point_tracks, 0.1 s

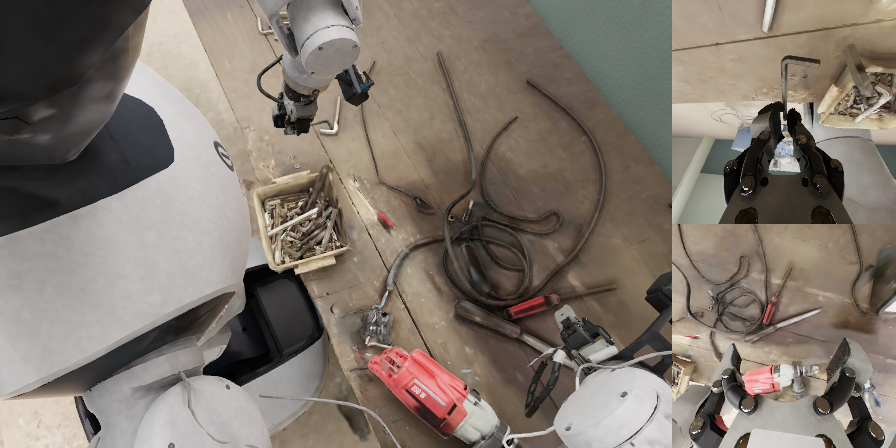R 331 155 536, 44 -7 90, 65 72 -26, 120. L -83 -174 782, -26 33 91, 32 92 -24, 4. Camera 775, 0 -33 -94
0: (616.1, 388.0, 0.428)
1: (558.2, 304.9, 0.554)
2: (649.0, 394.2, 0.518)
10: (302.4, 87.7, 0.673)
11: (292.2, 134.0, 0.779)
12: (288.3, 122.4, 0.785)

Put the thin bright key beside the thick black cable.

10: (303.7, 74.7, 0.681)
11: (293.0, 121.2, 0.788)
12: (289.9, 111.8, 0.793)
